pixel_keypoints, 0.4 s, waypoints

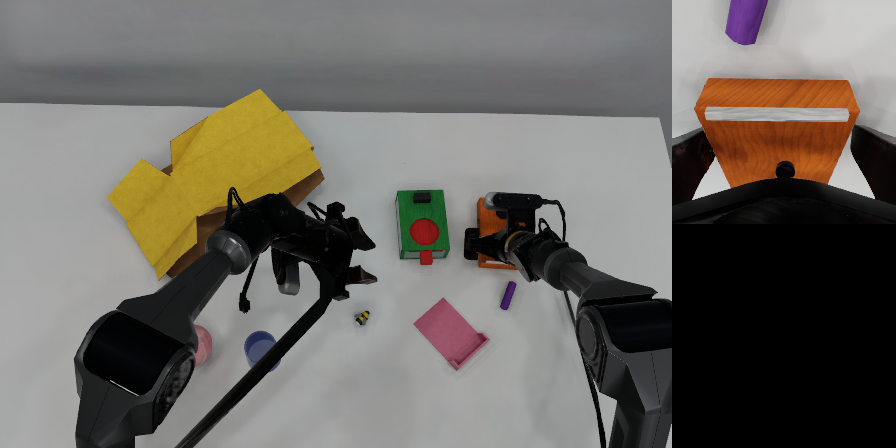R 297 33 1136, 1 -5 100, -100 -5 1, 99. L 45 58 959, 63 30 72, 4 91 -41, 48. Camera 1065, 1 -41 -91

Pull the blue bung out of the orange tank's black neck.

R684532499683524500648522499 L479524500531586501528528499
